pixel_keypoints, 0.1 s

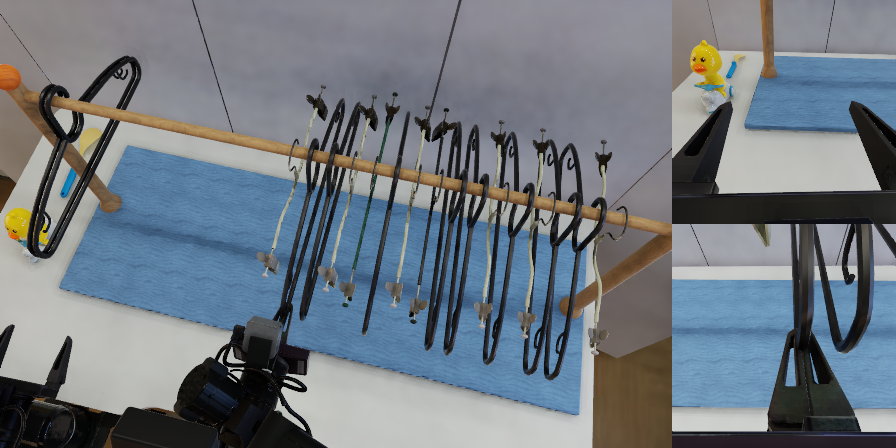R -75 130 793, 22 -72 66, 97 21 -10, 4. L -479 186 854, 18 -90 40, 98 16 -9, 96. Camera 982, 0 -42 -91

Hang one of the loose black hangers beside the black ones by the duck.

R426740501444628500457632500 L173780501230672515187660510
